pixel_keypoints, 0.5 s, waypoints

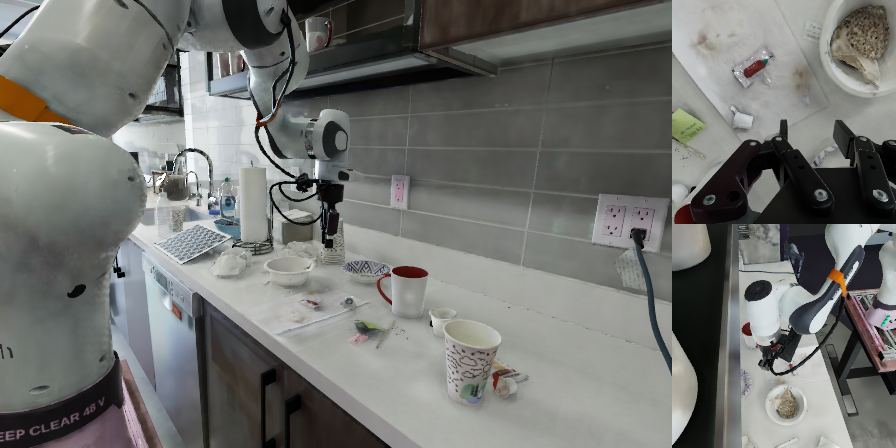R -25 51 964, -6 98 16, -21 -17 96, 51. Camera 396, 3 -98 -21

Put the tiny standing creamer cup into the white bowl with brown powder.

R566481313558564308546552310
